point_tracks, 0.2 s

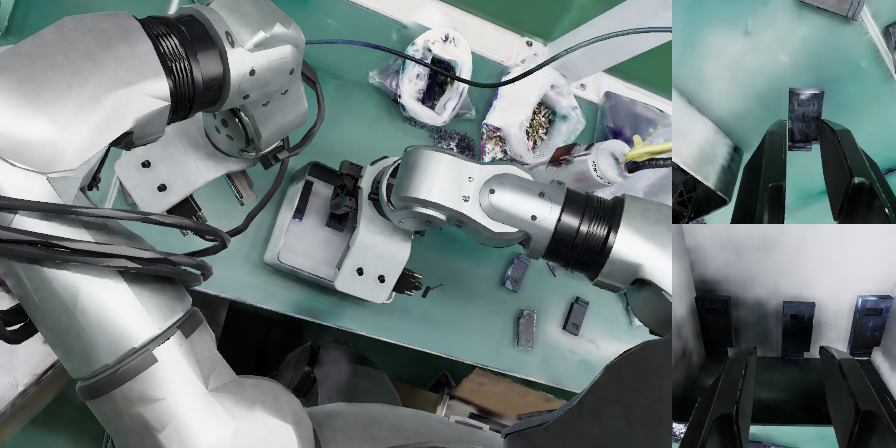R 19 -16 701, -31 8 95, -90 -35 -27, 33. L -107 -64 630, -34 8 94, -53 -84 -12, 18. Camera 689, 32 -8 -94
0: (405.3, 191.5, 0.588)
1: (379.5, 216.9, 0.708)
2: (330.4, 197.0, 0.694)
10: (243.2, 121.3, 0.518)
11: (201.4, 132.4, 0.628)
12: (225.2, 169.3, 0.632)

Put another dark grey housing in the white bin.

0: (429.2, 184.8, 0.544)
1: (395.2, 214.0, 0.664)
2: (345.0, 192.9, 0.650)
10: (250.7, 117.9, 0.503)
11: (209.4, 134.1, 0.614)
12: (230.4, 166.1, 0.617)
